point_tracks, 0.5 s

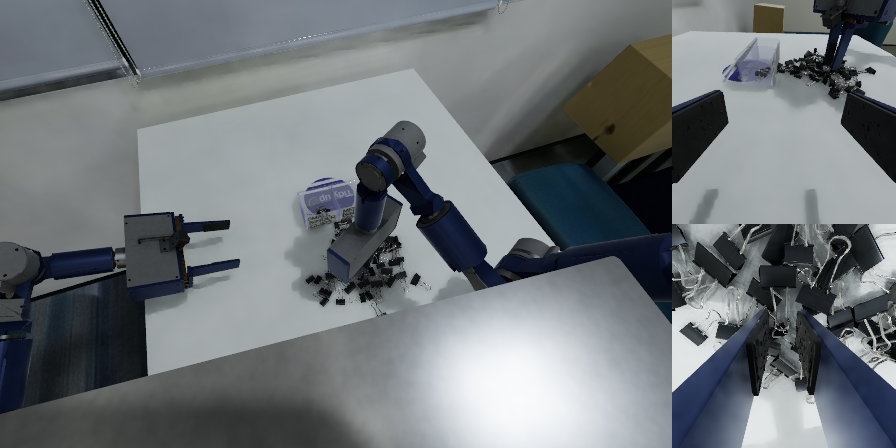R 51 92 679, 0 52 85, 64 -65 40, 19. L -218 40 644, 87 -11 48, 36 80 -49, 86. Base. Head -14 58. Camera 655, 0 -52 -85
0: (364.3, 240.4, 0.576)
1: (354.5, 274.0, 0.671)
2: (365.7, 261.0, 0.686)
10: (160.1, 252.9, 0.587)
11: (233.1, 266.7, 0.618)
12: (222.8, 223.1, 0.670)
base: (0.000, 0.000, 0.000)
head: (-0.245, 1.012)

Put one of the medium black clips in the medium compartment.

0: (364.2, 241.3, 0.579)
1: (354.6, 274.4, 0.674)
2: (365.5, 261.8, 0.689)
10: (160.1, 252.9, 0.587)
11: (233.1, 266.7, 0.619)
12: (222.7, 223.1, 0.670)
head: (-0.244, 1.010)
